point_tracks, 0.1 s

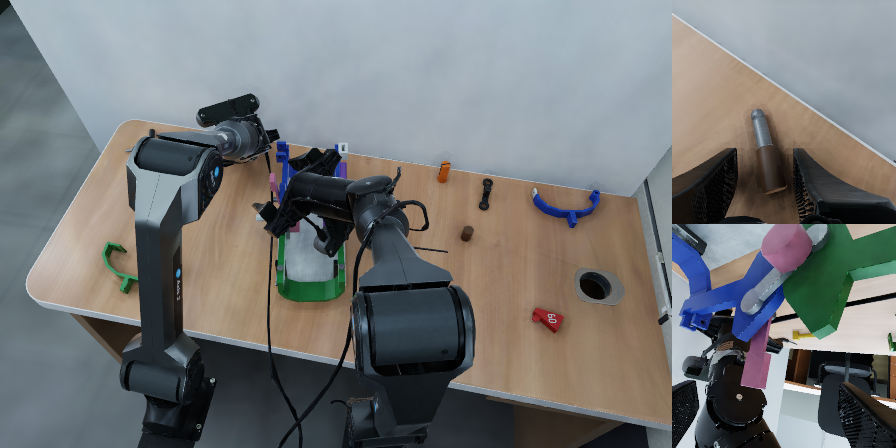R -92 -58 823, -63 -15 77, -57 76 -32, 90. L -211 -154 1066, -30 -3 95, 89 -36 26, 37. Camera 807, 1 -57 -82
0: (324.4, 195.9, 0.732)
1: (299.4, 163.2, 0.841)
2: (258.0, 213.5, 0.806)
10: (241.7, 143.6, 0.952)
11: (247.6, 145.9, 1.074)
12: (221.9, 154.7, 1.059)

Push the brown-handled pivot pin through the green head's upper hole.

0: (324.5, 195.9, 0.732)
1: (299.7, 163.1, 0.841)
2: (258.1, 213.6, 0.806)
10: (241.5, 142.0, 0.955)
11: (247.4, 143.6, 1.077)
12: (221.7, 152.7, 1.062)
